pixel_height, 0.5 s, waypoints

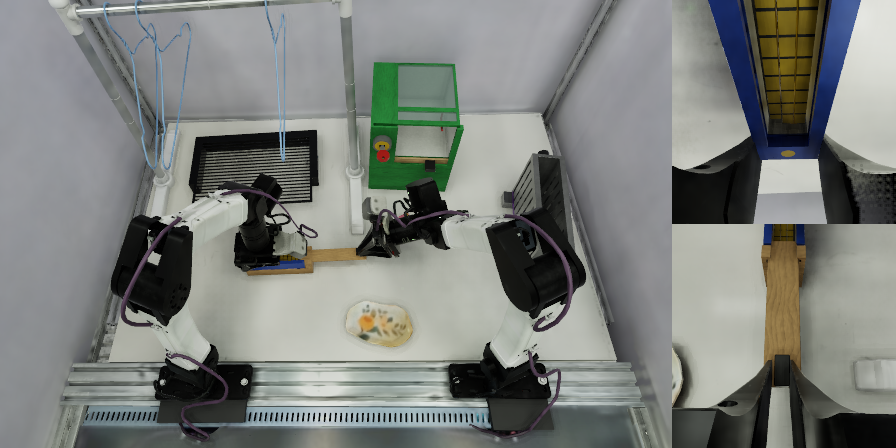R 22 907 456, -93 37 -4, -3 4 100, 12. L -247 936 449, -3 100 -3, 2 -3 -100, 44. Camera 980, -4 87 50, 100 4 0

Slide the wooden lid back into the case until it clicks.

R360247072503500500488 L249258043502500499456
